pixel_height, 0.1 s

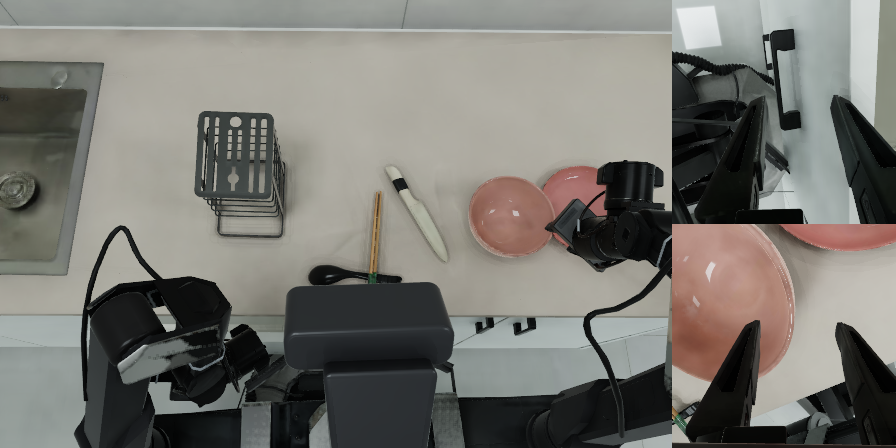R 373 834 266, -7 95 30, 74 25 -63, 41. L -242 959 87, -36 90 25, 10 -23 97, 37. Camera 939, 1 94 33, 100 -1 0

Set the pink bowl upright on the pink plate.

R563239104499500500501 L189356001502500499499
